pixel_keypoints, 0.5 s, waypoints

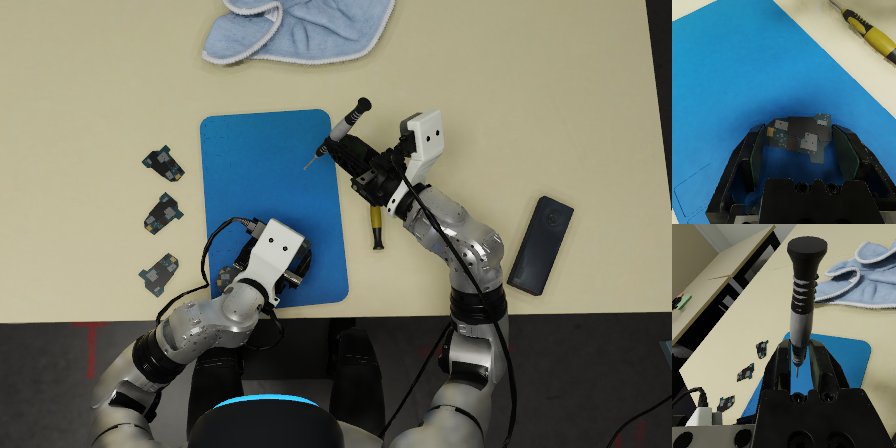R 1 -104 723, -71 -62 34, 66 -41 63, 14. L -71 28 847, 33 -52 79, 86 52 -2, 59. Camera 855, 9 -18 -98

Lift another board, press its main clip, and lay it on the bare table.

R572463500496381506507373494 L408592480464536483427501483
